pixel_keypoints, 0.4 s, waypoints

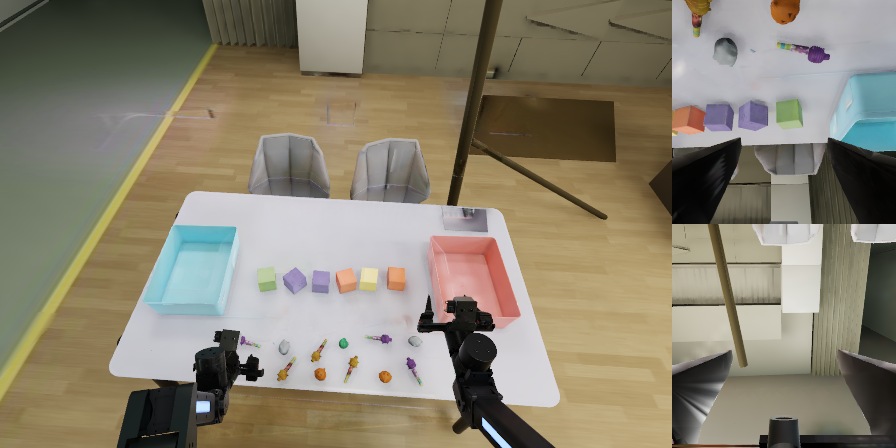R 272 186 868, -1 -66 75, -100 -1 -2, 84. L -260 352 945, 4 -7 100, -99 -10 3, 64. Camera 1152, 2 -64 -77

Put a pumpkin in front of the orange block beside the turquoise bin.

R618656547626595541585593540 L397717627400700613424708607
